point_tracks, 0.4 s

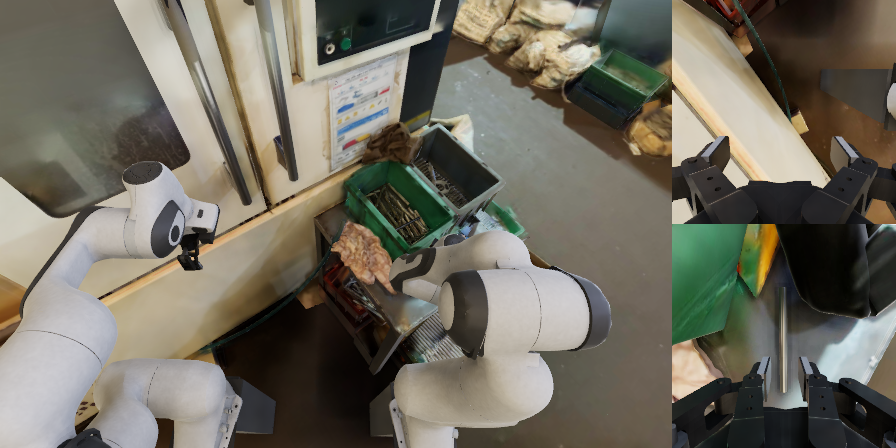R 284 185 1146, -4 40 91, 82 53 -20, 25. L -353 72 919, 0 51 86, -2 86 -51, 85. Camera 1138, 1 -53 -85
0: (432.9, 270.0, 1.037)
1: (416.3, 276.4, 1.151)
2: (428.2, 284.2, 1.142)
10: (185.2, 228.5, 0.816)
11: (197.9, 269.7, 0.892)
12: (206.3, 233.9, 0.946)

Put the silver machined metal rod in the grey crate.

0: (431.1, 268.7, 1.052)
1: (414.9, 275.3, 1.166)
2: (426.7, 283.0, 1.157)
